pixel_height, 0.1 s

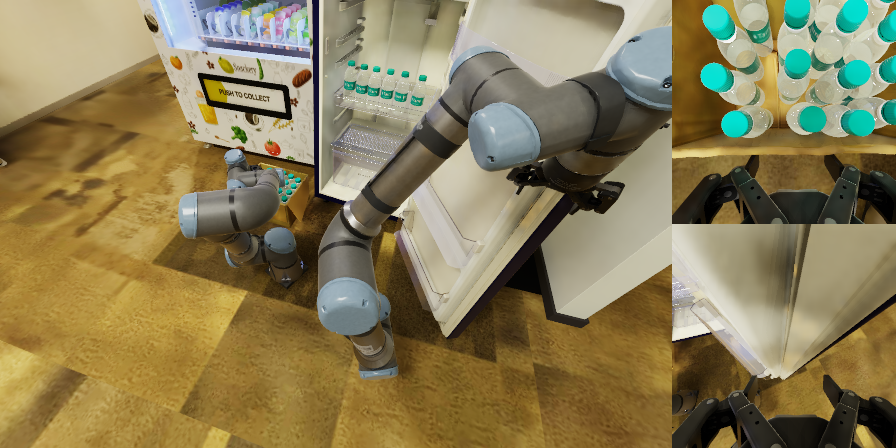R 395 368 392, 31 88 36, 77 -2 -63, 88. L -382 957 997, 7 98 16, 93 -1 -36, 88. Camera 1095, 0 74 67, 100 0 0

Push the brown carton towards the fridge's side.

L261199145502499499499
